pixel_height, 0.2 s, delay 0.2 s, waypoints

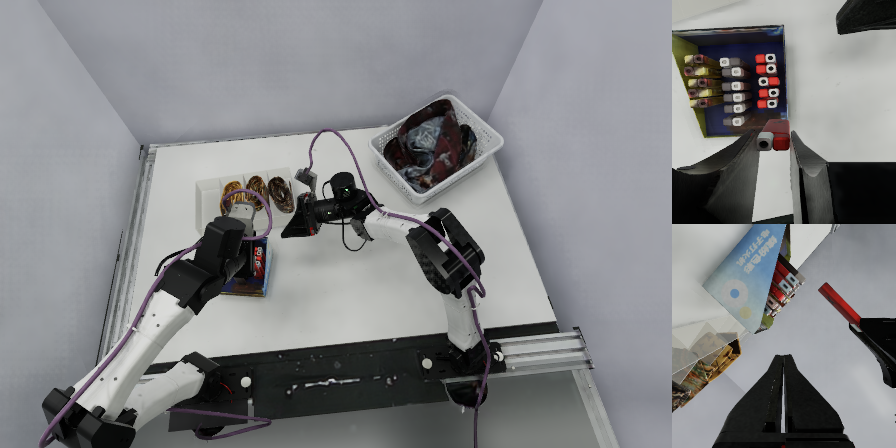R -141 845 447, -98 20 -6, -10 -72 -69, 0. L -217 800 357, 10 72 69, 99 -2 -12, 23. Camera 987, -1 87 48, 100 2 0

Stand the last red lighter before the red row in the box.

R283226153533490514500 L244259178500494502489
